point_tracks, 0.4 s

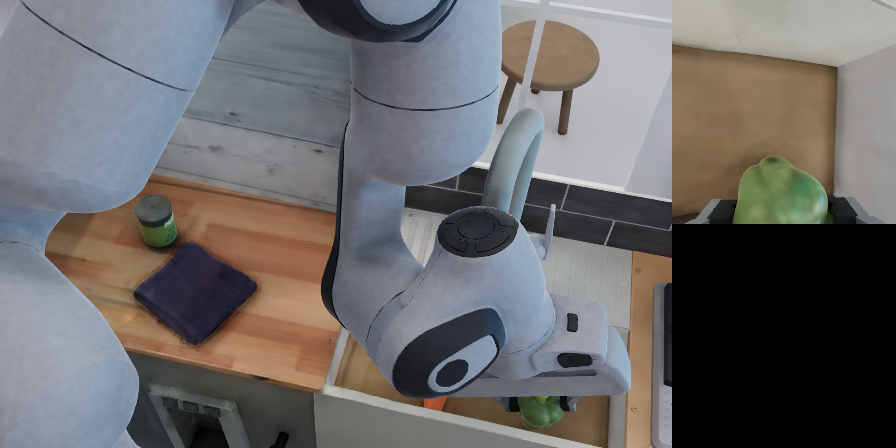R 222 194 915, 35 67 66, 91 -10 -39, 46. Camera 949, 0 -64 -77
0: (516.1, 337.7, 0.836)
1: (509.1, 401.6, 0.928)
2: (570.2, 400.8, 0.902)

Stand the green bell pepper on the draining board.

0: (507.1, 322.4, 0.812)
1: (503.2, 389.1, 0.903)
2: (561.1, 386.8, 0.879)
